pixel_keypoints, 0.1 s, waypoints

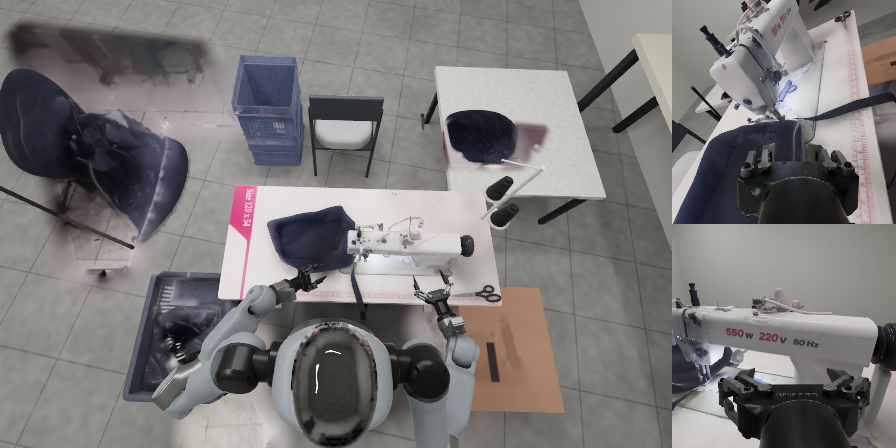R 344 185 1187, -22 -78 58, 97 -22 7, 102. L -49 190 1254, 70 -24 67, 20 97 14, 49. Camera 1337, 2 -35 -94

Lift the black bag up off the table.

L466585507491580507488560508
